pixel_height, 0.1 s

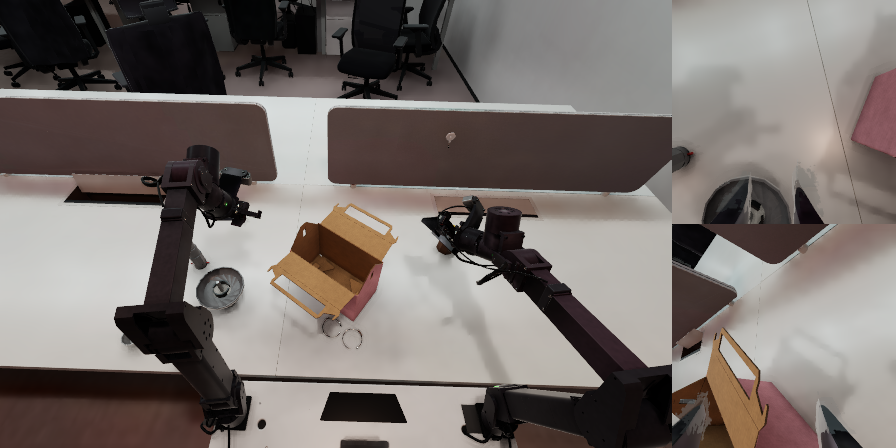R 254 587 479, -55 44 71, 64 77 1, 60. L -236 566 485, 12 91 41, 96 0 -28, 24. Camera 817, 1 77 64, 100 -2 0

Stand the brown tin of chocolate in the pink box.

R446226214478495452514 L238219251500500500501
